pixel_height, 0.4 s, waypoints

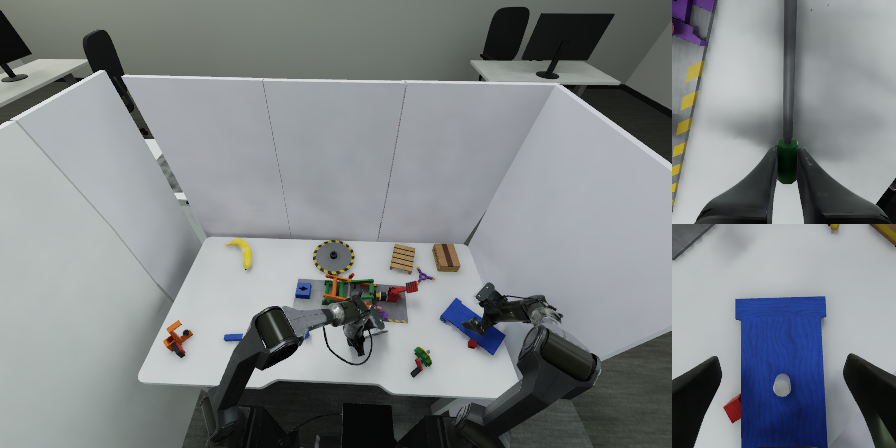R 457 863 394, -30 89 33, 74 0 67, 99. L 53 917 331, -2 100 -1, 28 0 -96, 15. Camera 944, 0 73 68, 100 0 0

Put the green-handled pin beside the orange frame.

R475315082500500500501 L352342019499500501485
